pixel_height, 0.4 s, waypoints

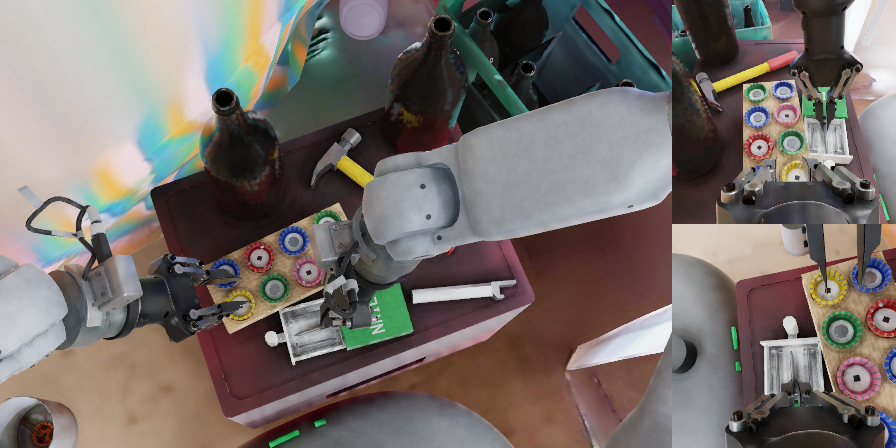R -15 1031 162, -30 92 -23, -26 16 95, 4. L -113 965 191, 60 77 23, 35 0 -94, 27. Camera 1389, 0 96 27, 100 0 0

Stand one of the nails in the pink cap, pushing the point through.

R323316396506495502496 L239291425500500500501
